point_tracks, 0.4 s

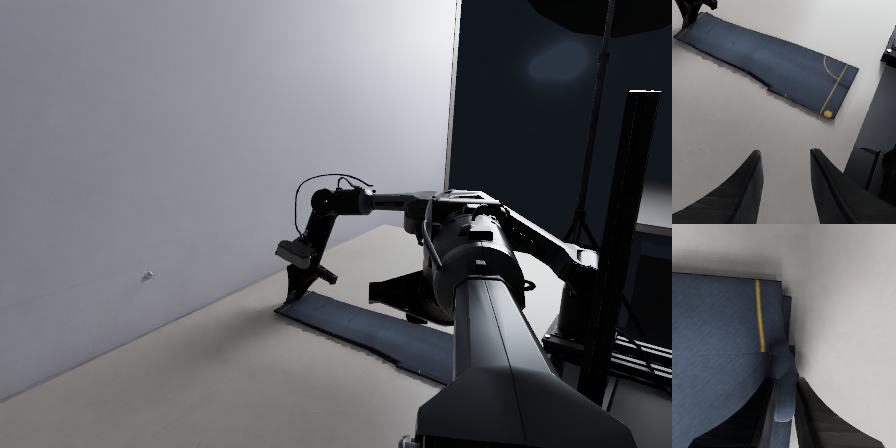R -93 157 1137, -34 93 16, -80 -38 46, 12. L 123 104 603, 8 39 92, 99 3 -10, 29. Camera 513, 0 -95 -30
0: (312.8, 244.7, 1.118)
1: (300.6, 296.1, 1.130)
2: (289.9, 289.9, 1.145)
10: (450.8, 282.6, 0.492)
11: (458.7, 311.4, 0.600)
12: (417.2, 309.3, 0.605)

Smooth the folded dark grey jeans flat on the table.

0: (319.3, 235.5, 1.097)
1: (303.5, 286.3, 1.114)
2: (294.1, 280.1, 1.127)
10: (450.9, 282.5, 0.492)
11: (459.1, 311.5, 0.600)
12: (416.7, 309.2, 0.605)
